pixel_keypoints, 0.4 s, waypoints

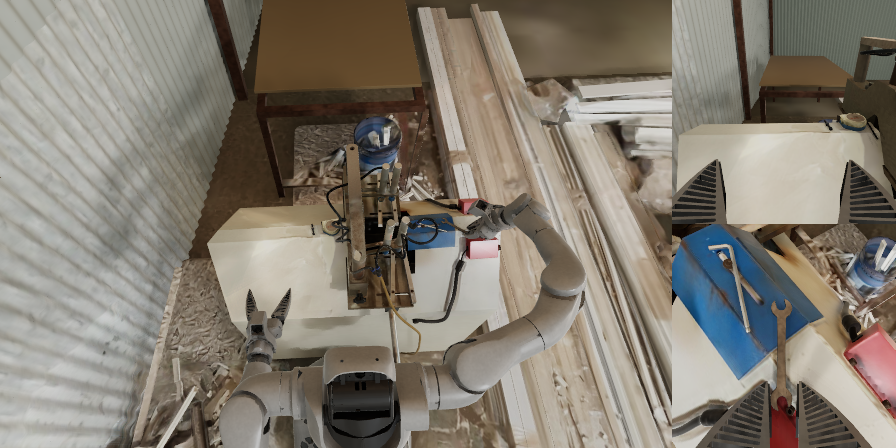R 496 28 1480, -20 22 96, 57 -77 29, 26. L -211 220 1267, -1 -62 78, 100 -3 -2, 117. Camera 1326, -2 -49 -87

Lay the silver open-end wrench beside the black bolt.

R649502500629517501633507499
